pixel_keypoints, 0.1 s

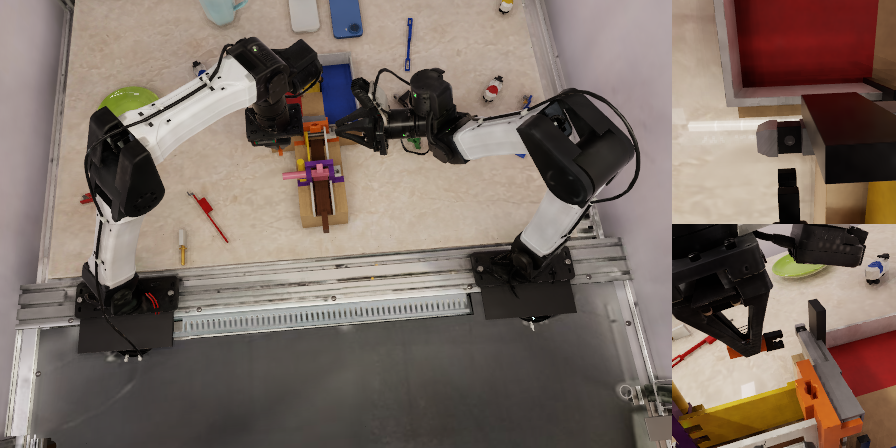R 12 -189 882, -97 1 25, 12 -85 51, 17. L -112 -160 897, 0 30 95, 99 -11 3, 7. Camera 912, 0 -28 -96

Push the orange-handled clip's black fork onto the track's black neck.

R567350500505365502507348499 L436330499450379499440381500
